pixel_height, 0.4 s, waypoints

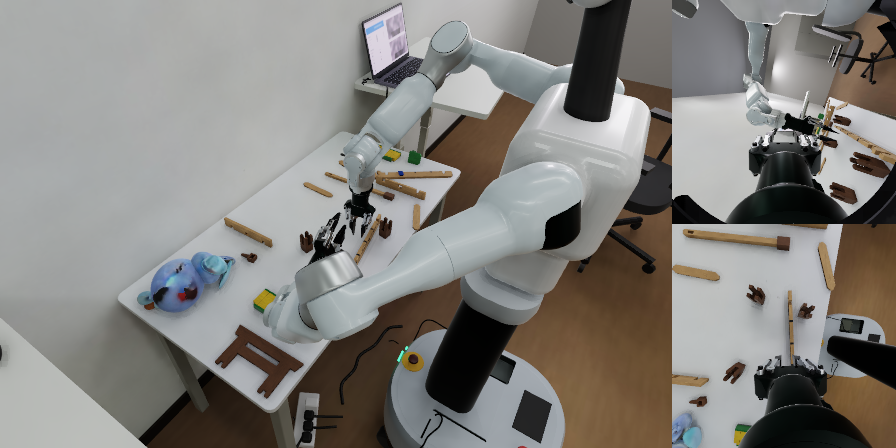R 66 879 928, -2 100 0, 90 1 -44, 28. L 10 715 798, 39 -20 90, 30 95 8, 43. Camera 962, 0 67 74, 100 0 0

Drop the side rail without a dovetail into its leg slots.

R363240060505496496499 L341222247500500500501
